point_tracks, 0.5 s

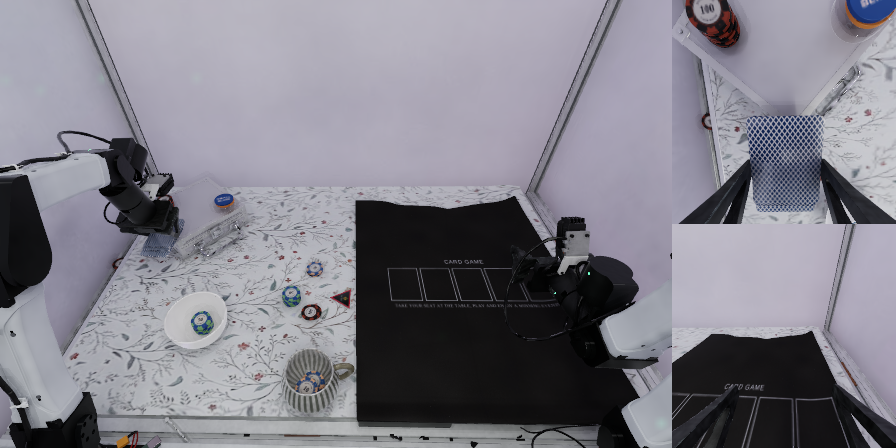R 418 55 753, -4 -56 83, 100 -3 3, 95. L -400 19 834, 4 49 87, 100 4 -7, 65. Camera 680, -2 -74 -67
0: (570.4, 291.4, 0.653)
1: (509.9, 251.3, 0.751)
2: (563.9, 249.6, 0.755)
10: (134.7, 204.5, 0.729)
11: (180.2, 233.2, 0.830)
12: (144.6, 231.5, 0.837)

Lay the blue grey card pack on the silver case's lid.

0: (570.4, 291.5, 0.653)
1: (509.8, 251.2, 0.751)
2: (563.9, 249.5, 0.755)
10: (148.4, 175.2, 0.759)
11: (188.1, 203.0, 0.866)
12: (158.1, 202.9, 0.869)
